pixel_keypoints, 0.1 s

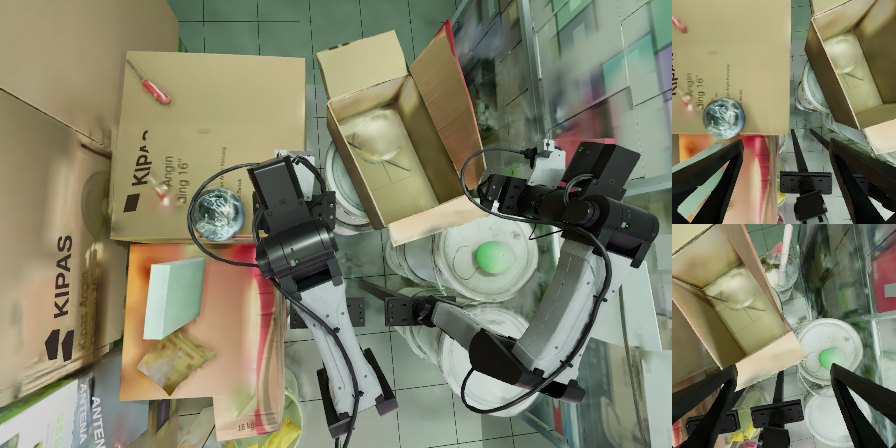R 348 -64 611, -3 -27 96, 98 16 7, 98. L -77 -41 562, -12 -30 95, 99 -1 12, 91. Camera 1840, 9 -12 -99

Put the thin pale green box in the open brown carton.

R723459519658436525710466513 L442509502472485507415482499
